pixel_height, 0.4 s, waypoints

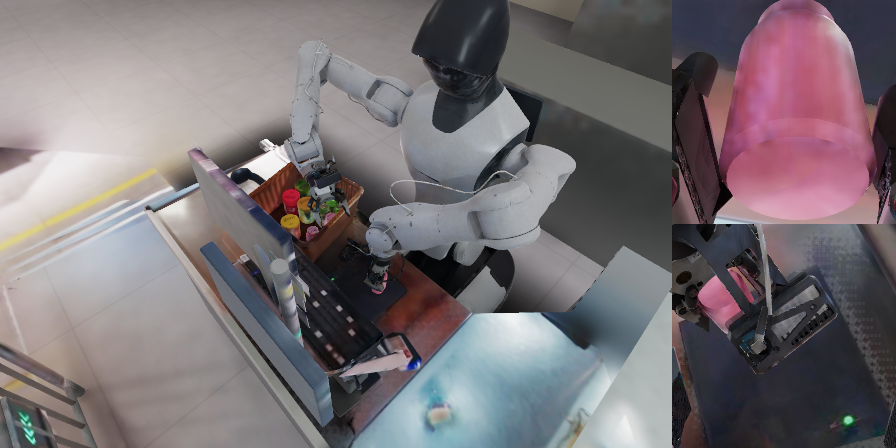R -7 818 692, 39 43 -81, -92 15 -37, 79. L 126 998 607, 0 100 0, 51 0 86, 52. Camera 1092, 0 77 64, 100 1 0

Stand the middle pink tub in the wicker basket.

R345226281478481517500 L382272157542509536460
